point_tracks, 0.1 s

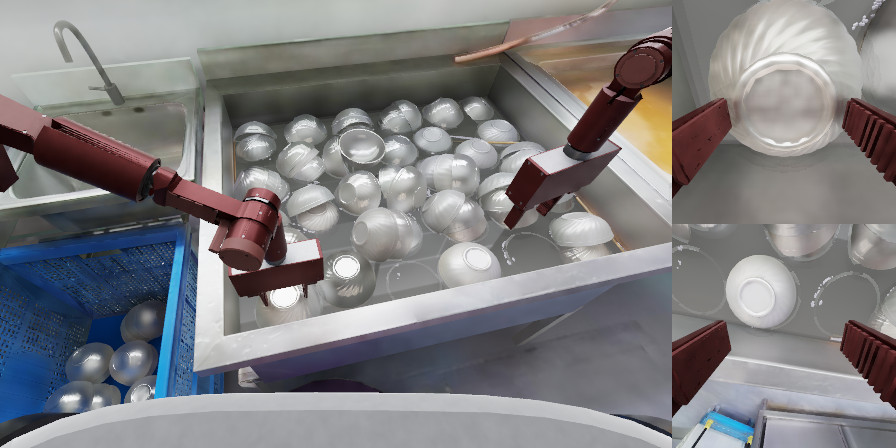R 381 -18 636, -1 60 80, 92 -31 24, 76. L -108 152 681, -1 60 80, 97 -18 15, 76. Base. Camera 582, 1 -60 -80
0: (561.8, 170.5, 0.540)
1: (508.6, 222.4, 0.624)
2: (545.8, 207.7, 0.648)
10: (278.2, 267.2, 0.585)
11: (307.8, 290.5, 0.688)
12: (262.7, 300.0, 0.674)
base: (0.000, 0.000, 0.000)

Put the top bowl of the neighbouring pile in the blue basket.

0: (561.9, 170.6, 0.540)
1: (508.6, 222.5, 0.624)
2: (545.9, 207.7, 0.647)
10: (278.5, 267.2, 0.586)
11: (307.9, 290.4, 0.689)
12: (262.9, 300.0, 0.674)
base: (0.000, 0.000, -0.001)
